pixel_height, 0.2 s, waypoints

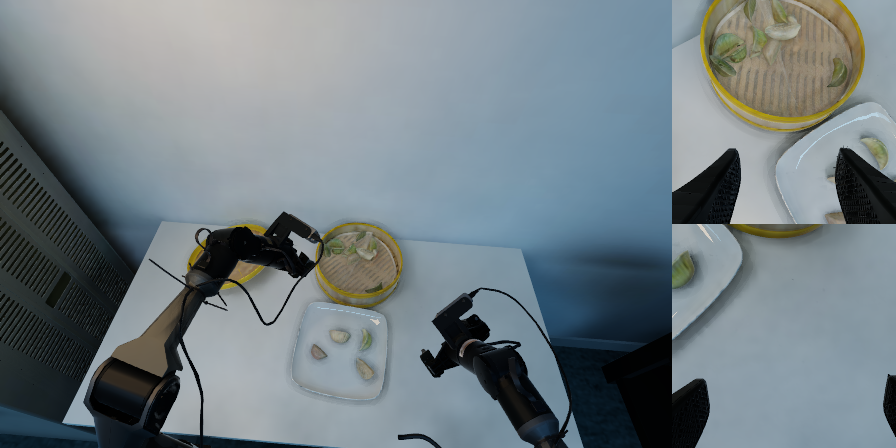R 264 758 287, -6 85 53, 81 -26 52, 98. L -59 686 447, 50 78 39, 73 -14 -67, 52. Camera 934, 3 78 63, 100 -3 0

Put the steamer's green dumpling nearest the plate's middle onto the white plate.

R448338182504502503501 L314257235494510498499
